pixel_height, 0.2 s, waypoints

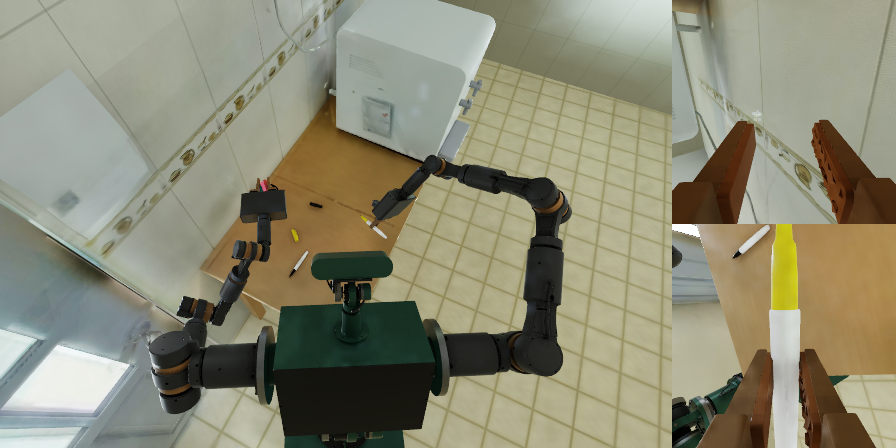R 137 1012 572, -55 78 -30, 58 61 54, 10. L -237 950 704, -12 6 99, -99 1 -12, 25. Camera 1204, 1 87 49, 100 -1 0

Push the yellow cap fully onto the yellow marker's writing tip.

R383226221492493511490 L263182249498499500501
